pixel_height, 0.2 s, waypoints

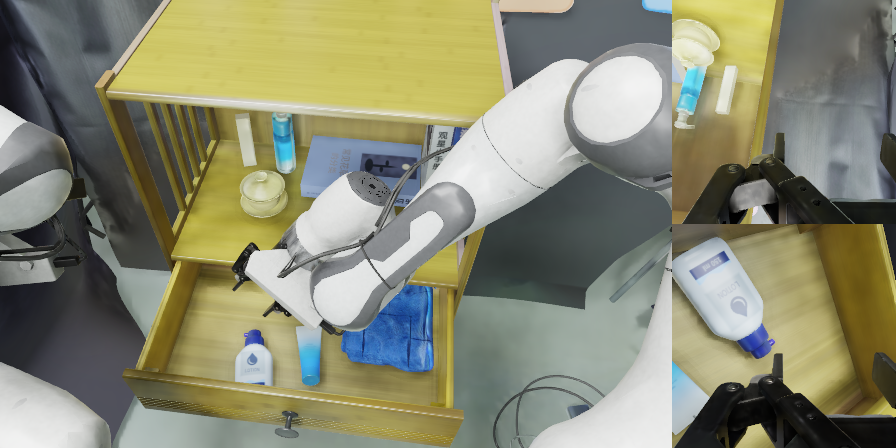R -149 774 502, -57 82 1, -74 -52 42, 66. L -400 520 519, 3 66 75, -99 9 -4, 70. Camera 960, 0 75 66, 100 0 0

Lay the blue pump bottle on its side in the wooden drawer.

R247276213518502502499 L055191440500500500499
